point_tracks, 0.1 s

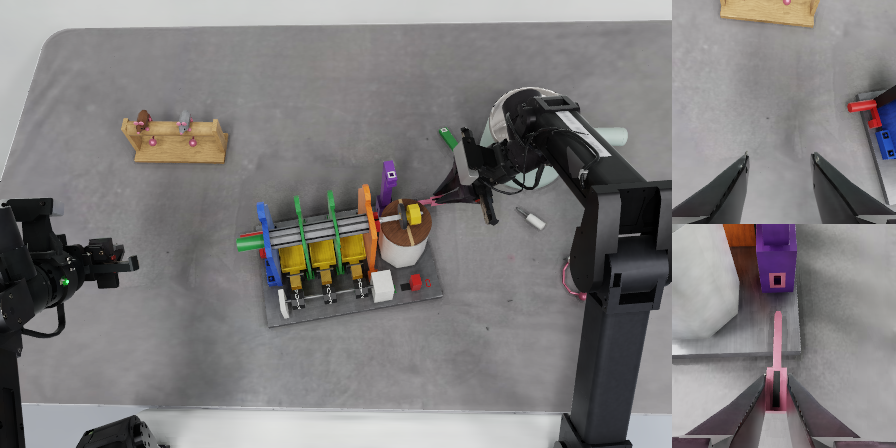R 181 -47 919, -66 40 64, -13 -90 42, 11. L -305 38 709, 13 -21 97, 99 -6 -14, 33. Camera 866, -3 -41 -91
0: (501.9, 163.6, 0.842)
1: (443.8, 204.6, 0.913)
2: (440.0, 188.7, 0.926)
10: (44.6, 281.1, 0.593)
11: (122.8, 251.6, 0.706)
12: (85.3, 253.7, 0.713)

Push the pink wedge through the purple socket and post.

0: (496.2, 161.9, 0.843)
1: (436.7, 200.6, 0.912)
2: (433.8, 190.3, 0.920)
10: (44.6, 281.1, 0.593)
11: (122.9, 251.6, 0.706)
12: (84.9, 253.7, 0.713)
